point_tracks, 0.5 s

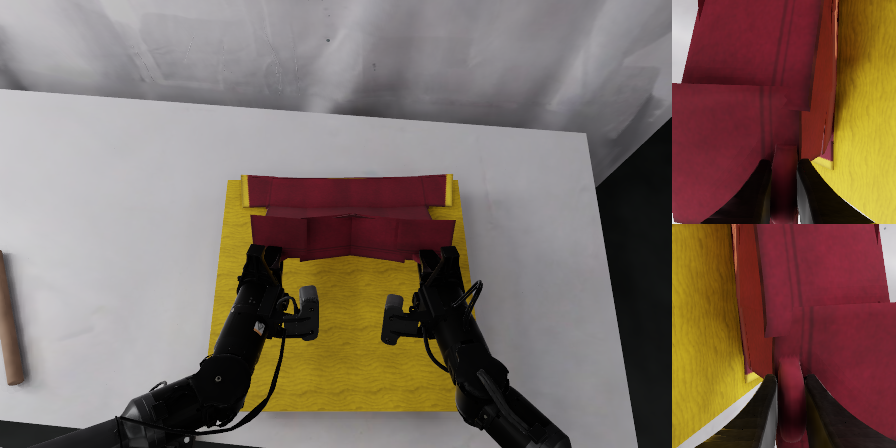R 138 57 695, -13 -62 77, 2 -78 -63, 12. L -93 52 690, 17 -62 76, -3 77 64, 13. Camera 899, 0 -42 -91
0: (451.2, 322.8, 0.602)
1: (424.5, 268.7, 0.705)
2: (427.5, 253.3, 0.685)
10: (250.1, 320.0, 0.598)
11: (275.5, 265.8, 0.700)
12: (274.2, 250.3, 0.680)

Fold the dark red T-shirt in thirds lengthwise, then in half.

0: (450.0, 391.8, 0.614)
1: (422.6, 347.1, 0.730)
2: (424.2, 331.9, 0.720)
10: (250.0, 388.1, 0.610)
11: (275.6, 344.7, 0.727)
12: (275.2, 328.7, 0.716)
